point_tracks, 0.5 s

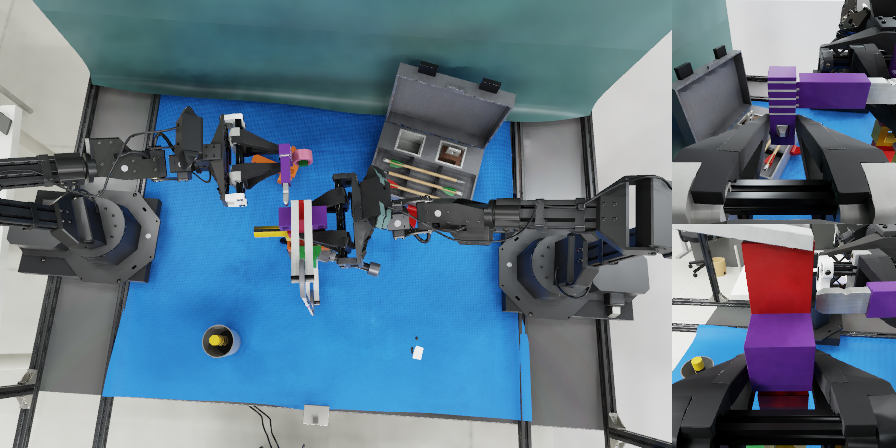R -58 0 779, -99 8 10, -5 -96 26, 30. L -92 -110 797, 100 -5 6, 7 97 -25, 18. Camera 1047, 1 -25 -97
0: (373.7, 218.3, 0.767)
1: (300.8, 239.0, 0.773)
2: (299.9, 209.6, 0.786)
10: (208.4, 161.7, 0.790)
11: (281.5, 169.1, 0.793)
12: (280.7, 148.1, 0.802)

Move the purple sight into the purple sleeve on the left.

0: (373.9, 218.4, 0.768)
1: (300.7, 230.0, 0.777)
2: (300.4, 218.2, 0.782)
10: (207.3, 165.4, 0.789)
11: (280.3, 167.7, 0.793)
12: (279.9, 156.5, 0.798)
